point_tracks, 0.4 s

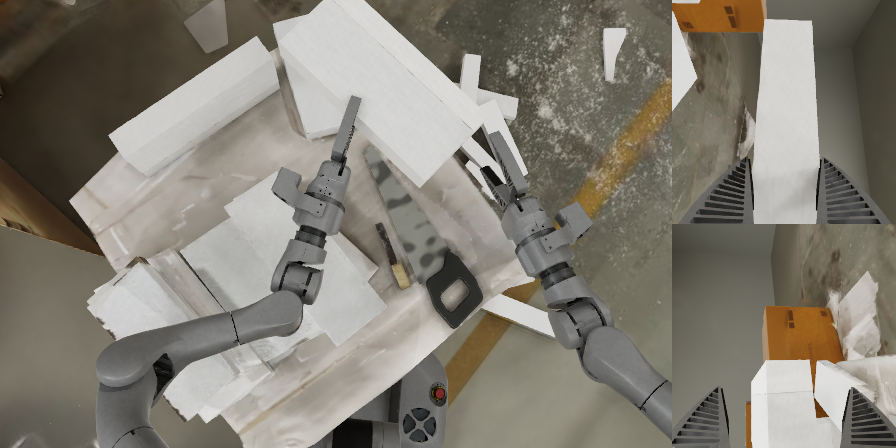R 284 -126 1166, -36 -85 38, 9 37 92, 119. L 33 -212 1194, 32 -94 15, 1 -16 -99, 67. Camera 1442, 0 -16 -99
0: (521.4, 210.3, 1.120)
1: (496.2, 136.0, 1.102)
2: (486.2, 172.1, 1.230)
10: (333.3, 170.3, 1.175)
11: (354.3, 103.2, 1.151)
12: (352.8, 118.9, 1.237)

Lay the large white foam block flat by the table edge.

0: (517.8, 205.8, 1.126)
1: (492.6, 131.8, 1.108)
2: (483.0, 168.6, 1.237)
10: (333.2, 170.3, 1.175)
11: (353.9, 107.0, 1.170)
12: (353.0, 115.4, 1.217)
